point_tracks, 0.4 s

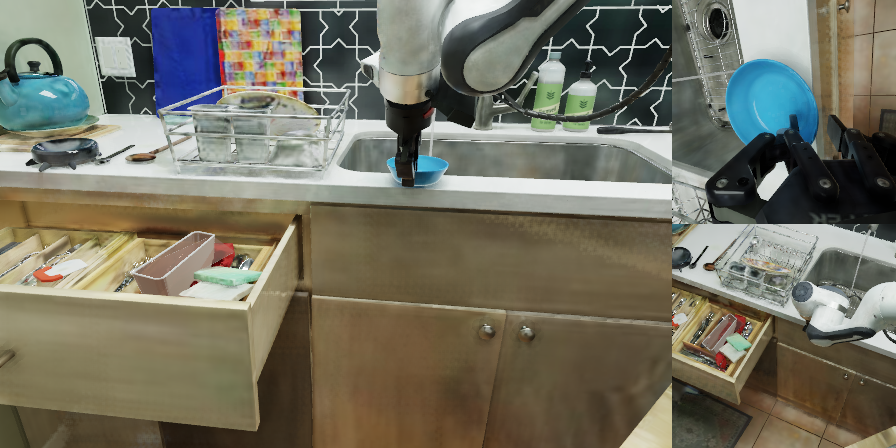R 131 -90 832, 13 65 74, -24 75 -62, 37. Camera 271, 0 -92 -39
0: (409.1, 117.8, 0.742)
1: (412.3, 162.6, 0.849)
2: (407.6, 184.7, 0.814)

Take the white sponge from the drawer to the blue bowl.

0: (407.0, 117.0, 0.744)
1: (410.3, 161.7, 0.851)
2: (405.5, 183.7, 0.816)
